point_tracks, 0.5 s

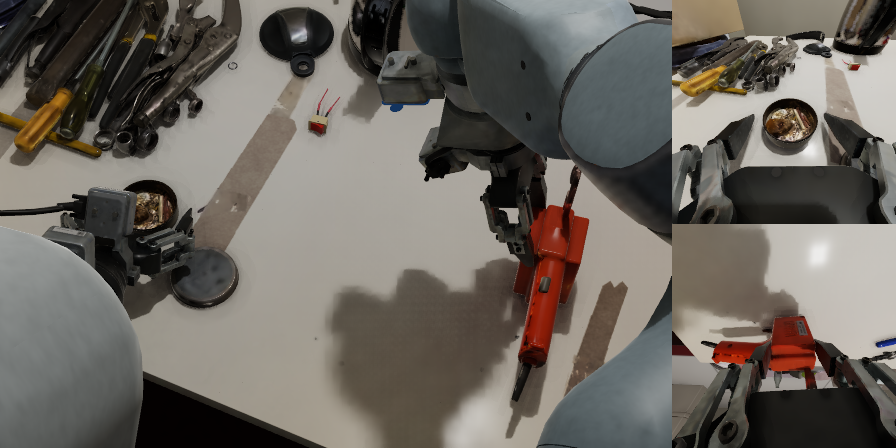R 193 12 1051, 32 62 72, 29 -79 54, 57. L -200 -21 1148, 16 -48 86, 98 15 -10, 93. Camera 952, 0 -56 -83
0: (508.6, 154.4, 0.965)
1: (525.9, 267.9, 1.030)
2: (541.3, 205.1, 1.072)
10: (109.6, 262.2, 1.045)
11: (199.5, 212.5, 1.143)
12: (97.4, 196.6, 1.154)

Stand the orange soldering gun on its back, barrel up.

0: (505.7, 159.5, 0.968)
1: (523.4, 282.7, 1.026)
2: (543.1, 200.6, 1.081)
10: (110.3, 262.6, 1.046)
11: (182.0, 210.3, 1.146)
12: (116.0, 200.0, 1.153)
